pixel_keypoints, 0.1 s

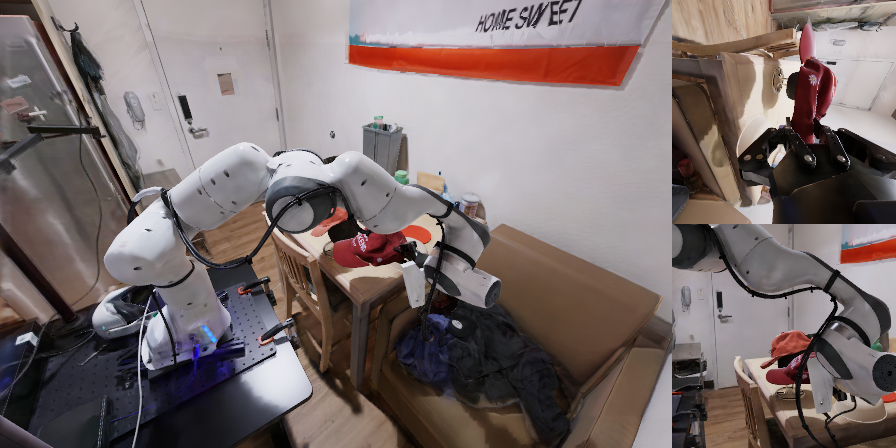R 213 106 920, -42 -16 89, -27 -92 -29, 41. Camera 819, 0 -82 -57

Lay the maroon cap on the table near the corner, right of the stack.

R586577526563564519561556532
